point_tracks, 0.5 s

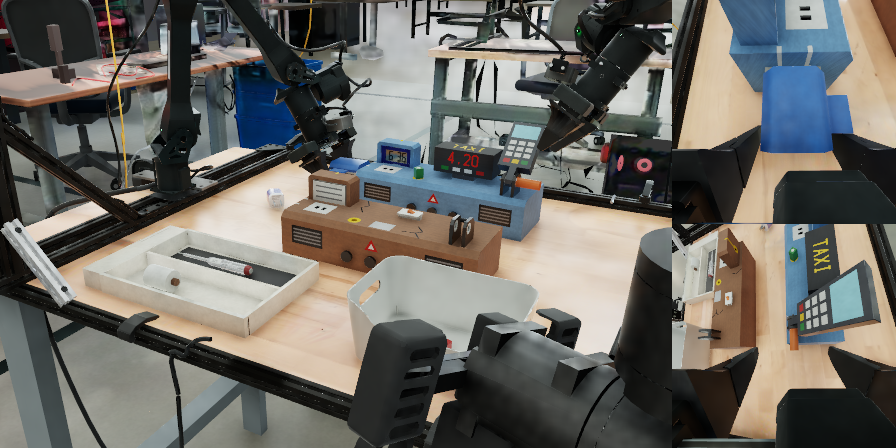R 342 -126 990, -53 76 39, 52 -7 85, 79. L 10 -95 1259, 48 88 3, -54 32 -78, 69. Camera 426, -1 -92 -38
0: (604.7, 80.8, 0.944)
1: (544.4, 143.4, 0.948)
2: (558.8, 146.0, 1.032)
10: (312.3, 124.4, 1.255)
11: (328.7, 182.9, 1.224)
12: (352.3, 171.4, 1.294)

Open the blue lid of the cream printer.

0: (604.6, 80.8, 0.944)
1: (544.2, 143.3, 0.948)
2: (558.8, 145.9, 1.032)
10: (309.2, 119.2, 1.254)
11: (325.3, 177.9, 1.223)
12: (349.2, 166.3, 1.294)
